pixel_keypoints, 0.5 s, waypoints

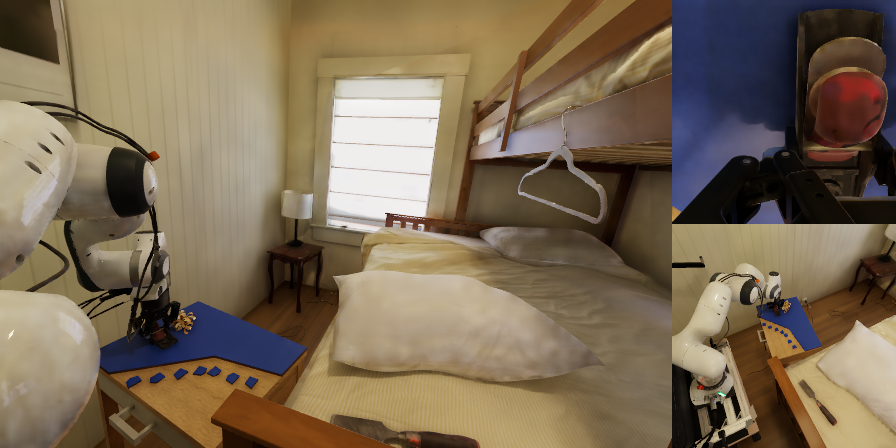R -560 356 858, -7 97 24, 46 -18 87, 47. Camera 538, 7 -97 -24

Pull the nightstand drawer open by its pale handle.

R321617499310678491337657507
